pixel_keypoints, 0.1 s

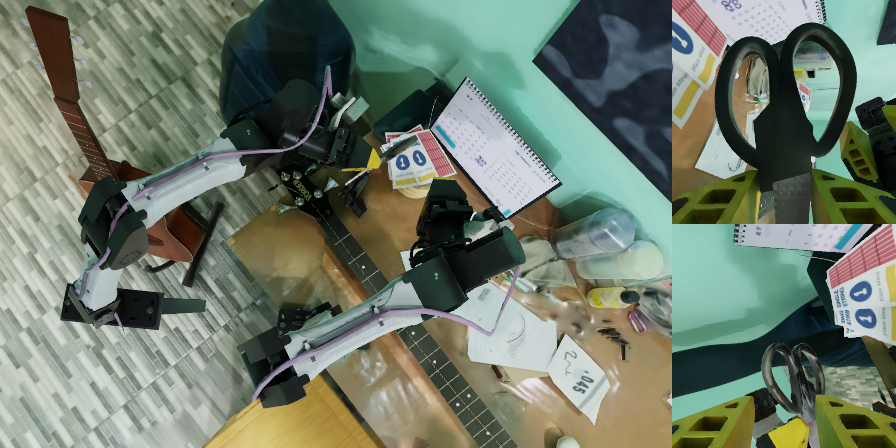R 168 -58 806, -2 -79 62, -10 62 78, 32. L 64 -111 865, 92 31 24, 24 3 -97, 25. Camera 1044, 0 -17 -99

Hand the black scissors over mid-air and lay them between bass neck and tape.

R625544504616459537604498526 L481394490540428529536425499
